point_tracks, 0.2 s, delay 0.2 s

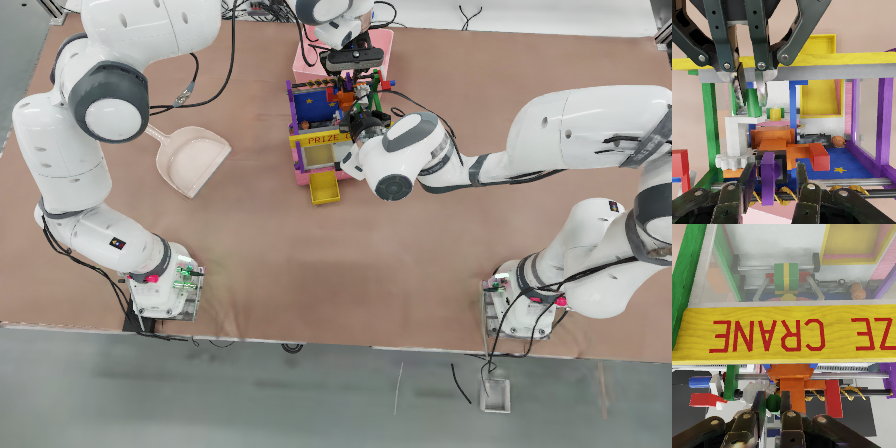R 59 -296 936, -14 -65 74, -99 16 -5, 13. L 26 -372 922, -2 33 95, -99 14 -7, 34. Camera 1090, 1 -32 -95
0: (368.2, 132.2, 0.847)
1: (364.8, 109.9, 0.937)
2: (352.2, 111.8, 0.935)
10: (348.5, 42.0, 0.809)
11: (335.7, 80.7, 0.920)
12: (356.3, 78.4, 0.924)

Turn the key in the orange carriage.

0: (368.2, 132.2, 0.847)
1: (362.3, 110.3, 0.937)
2: (354.7, 111.4, 0.936)
10: (350.4, 40.1, 0.803)
11: (337.9, 79.3, 0.915)
12: (358.8, 76.7, 0.918)
